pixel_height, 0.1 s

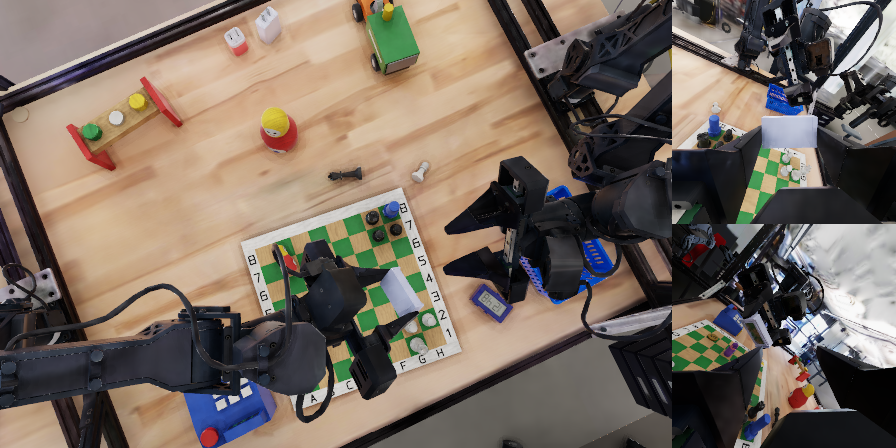R 139 508 29, -97 -3 -24, -14 -71 69, 61. L 73 538 -28, 89 37 28, 43 -43 -80, 58. Camera 704, 0 99 11, 100 0 0

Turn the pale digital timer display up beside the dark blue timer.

R455249197500500500499 L398285179496493481488
